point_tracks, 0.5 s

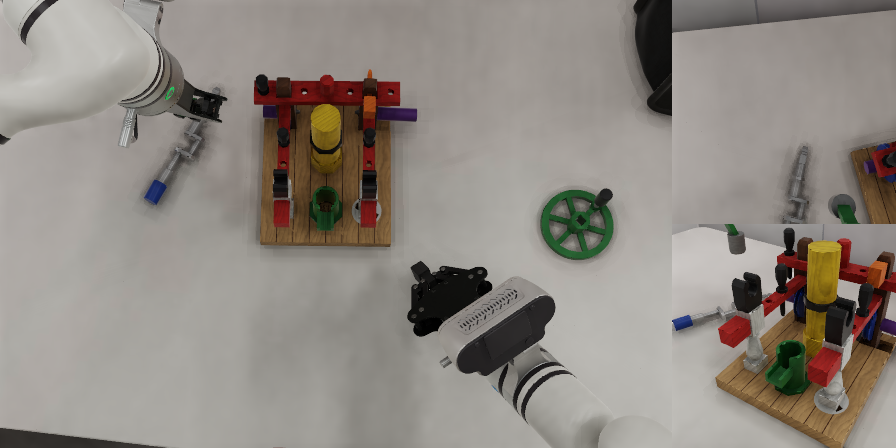R 90 52 983, -44 -46 78, 83 -53 15, 0. L -141 -110 901, 7 4 100, 97 23 -8, 10. Camera 1018, 0 -28 -96
0: (486.7, 337.0, 0.890)
1: (414.3, 278.9, 0.981)
2: (430.0, 268.5, 0.984)
10: (155.5, 85.9, 0.782)
11: (203.2, 112.1, 0.900)
12: (173.6, 105.2, 0.902)

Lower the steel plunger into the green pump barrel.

0: (486.7, 336.6, 0.890)
1: (414.3, 278.6, 0.981)
2: (430.0, 268.3, 0.984)
10: (298.0, 143.1, 0.741)
11: (318.3, 159.3, 0.861)
12: (296.5, 157.0, 0.862)
